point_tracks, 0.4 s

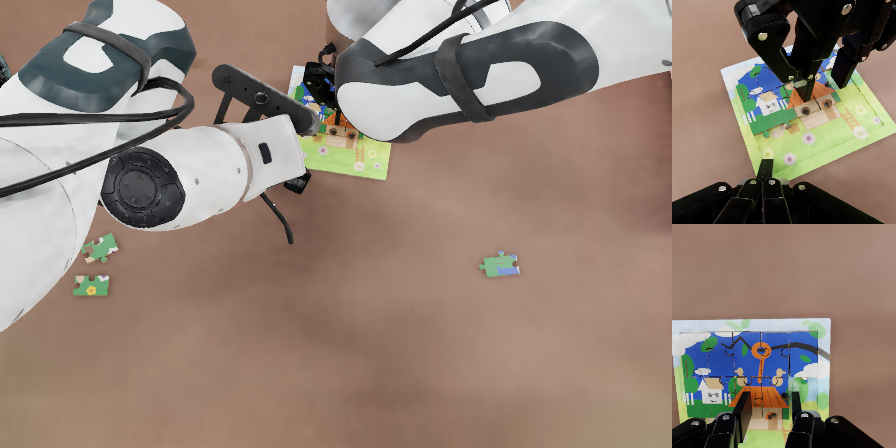R 24 -139 940, -6 35 93, 99 17 0, 38. L -70 -92 927, 27 -18 95, 84 52 -14, 0. Camera 866, 1 -33 -94
0: (363.8, 65.4, 0.828)
1: (332.8, 113.0, 0.940)
2: (376.8, 120.4, 0.940)
10: (245.5, 161.7, 0.813)
11: (288.0, 156.3, 0.926)
12: (275.0, 148.3, 0.928)

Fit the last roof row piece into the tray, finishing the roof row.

0: (364.6, 54.9, 0.806)
1: (332.4, 104.8, 0.918)
2: (377.9, 112.7, 0.918)
10: (245.5, 161.8, 0.813)
11: (288.0, 156.3, 0.926)
12: (274.9, 148.4, 0.928)
